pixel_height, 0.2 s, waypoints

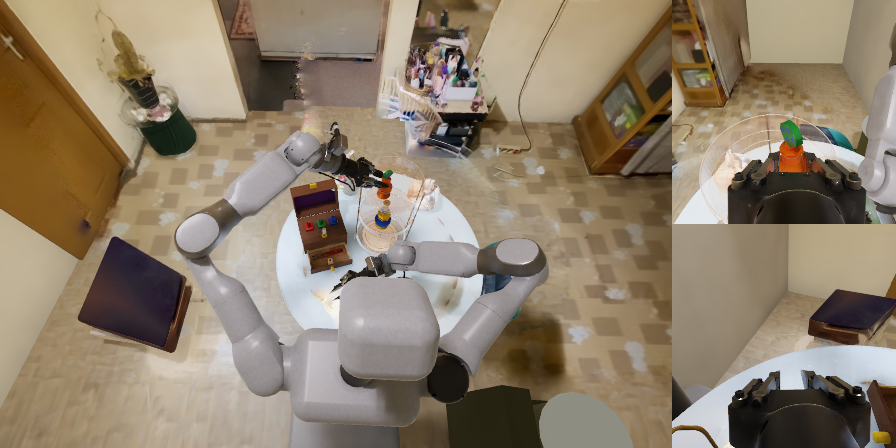R -6 1206 369, -75 60 -27, -34 0 94, 26. L 161 893 637, 84 54 2, 2 1 -100, 27. Camera 1331, 0 88 48, 100 0 0

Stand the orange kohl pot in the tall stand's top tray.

R333296125500500500501 L386183432500500501473
